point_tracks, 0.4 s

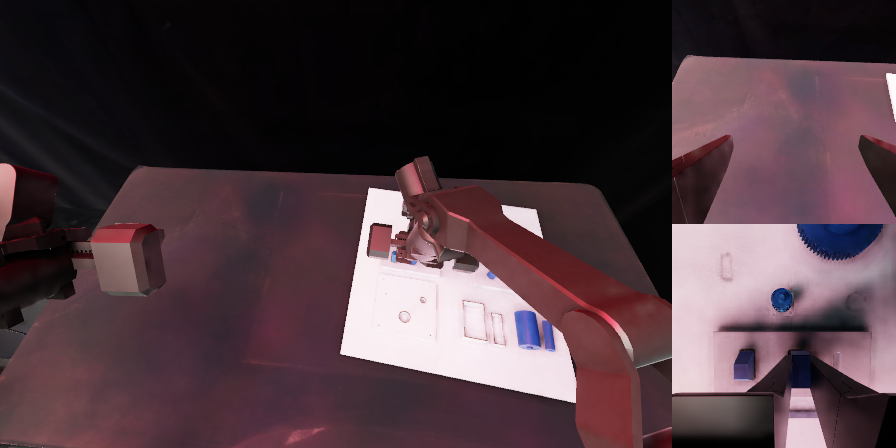R 155 64 569, 8 31 95, 98 14 -13, 8. L -248 14 327, 6 -25 97, 100 1 -6, 86. Camera 545, -3 -56 -83
0: (427.4, 241.0, 0.455)
1: (406.7, 255.1, 0.571)
2: (421.3, 257.3, 0.567)
10: (-10.4, 284.0, 0.211)
11: (163.2, 236.8, 0.324)
12: (74.7, 235.3, 0.330)

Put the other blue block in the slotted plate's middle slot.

0: (426.6, 243.1, 0.462)
1: (408.0, 257.0, 0.577)
2: (418.5, 258.6, 0.575)
10: (-10.3, 284.1, 0.211)
11: (163.2, 236.7, 0.324)
12: (74.6, 235.4, 0.330)
